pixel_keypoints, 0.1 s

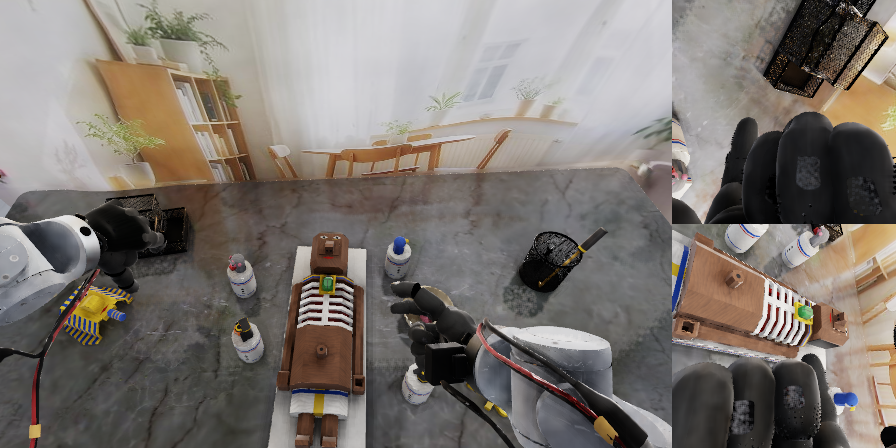R 80 120 559, -75 -49 44, -14 -53 -84, 59, tips -35 -113 220, -17 -182 209, -6 -114 116, 1 -118 100, 4 -112 83. L -344 69 665, -10 71 70, 11 -69 72, 63, tips -39 127 202, -27 205 195, -14 134 98, -5 130 90, 3 129 80. Camera 714, 0 -66 -75

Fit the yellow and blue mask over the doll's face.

R632708500557641504555610497t500500500i501501500m500500500 L253495490288539497260600494t500500500i500500500m500500500l500500500
